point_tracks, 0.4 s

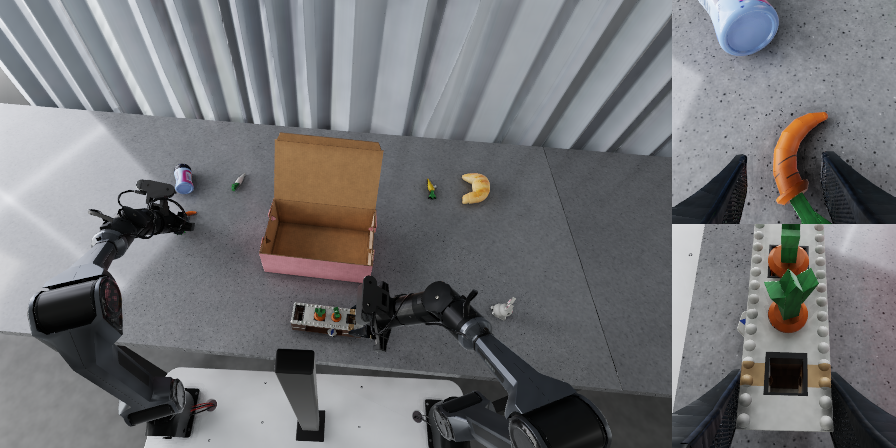R 44 212 804, -69 34 64, 11 -83 55, 46. L -416 -16 960, 1 -10 99, 98 21 1, 43. Camera 834, 3 -56 -83
0: (399.8, 310.9, 0.727)
1: (354.8, 336.1, 0.786)
2: (357.2, 306.7, 0.822)
10: (153.4, 222.4, 0.841)
11: (188.5, 220.5, 0.961)
12: (164.6, 215.5, 0.960)

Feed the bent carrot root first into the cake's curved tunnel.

0: (399.6, 311.9, 0.732)
1: (355.0, 341.7, 0.786)
2: (358.0, 304.7, 0.833)
10: (158.5, 227.1, 0.863)
11: (190.9, 224.3, 0.983)
12: (166.9, 220.1, 0.981)
